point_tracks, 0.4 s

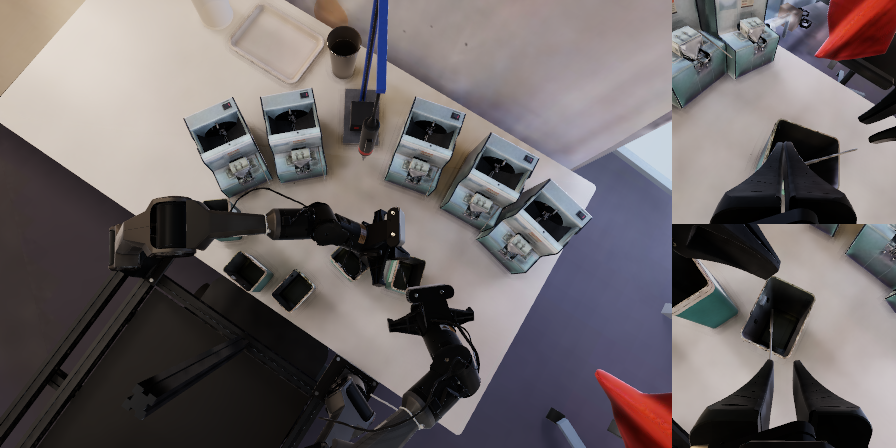R 179 163 802, -5 -29 96, 99 -14 1, 14. L 146 70 829, 77 32 55, -7 90 -42, 0. Camera 989, 1 -17 -98
0: (438.1, 333.4, 0.688)
1: (412.7, 302.4, 0.802)
2: (428.9, 300.1, 0.802)
10: (362.4, 239.8, 0.763)
11: (402.8, 260.3, 0.825)
12: (402.8, 251.7, 0.833)

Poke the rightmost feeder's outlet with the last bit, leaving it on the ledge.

0: (435.6, 336.4, 0.685)
1: (408.2, 304.8, 0.798)
2: (424.4, 302.0, 0.800)
10: (362.6, 240.4, 0.762)
11: (403.3, 261.2, 0.823)
12: (403.3, 252.5, 0.832)
